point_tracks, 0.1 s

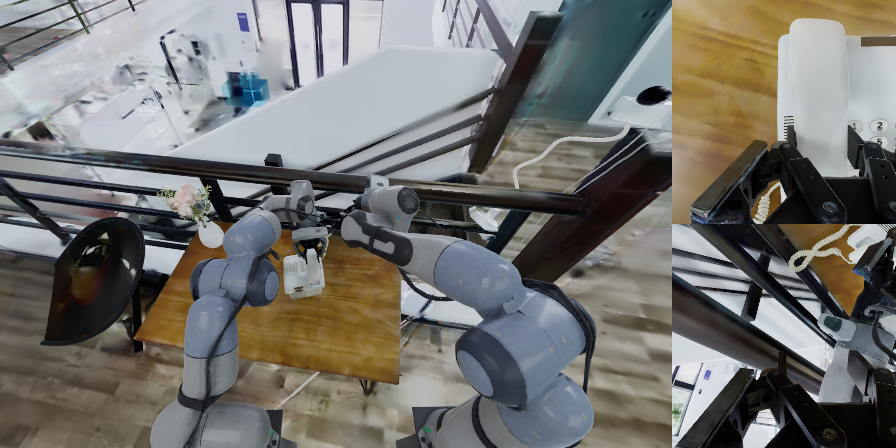R 48 -59 1030, -38 0 92, -73 62 -30, 58. L -99 155 1212, 10 92 39, -99 14 -8, 46. Camera 1126, -2 -63 -77
0: (365.5, 205.6, 0.919)
1: (357.1, 201.1, 1.042)
2: (341.6, 214.1, 1.018)
10: (308.7, 235.2, 1.165)
11: (304.8, 262.0, 1.209)
12: (320.3, 259.6, 1.215)

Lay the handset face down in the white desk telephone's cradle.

0: (365.5, 205.6, 0.919)
1: (357.1, 201.1, 1.042)
2: (341.7, 214.1, 1.018)
10: (309.1, 235.3, 1.168)
11: (309.8, 261.4, 1.214)
12: (315.7, 260.5, 1.216)
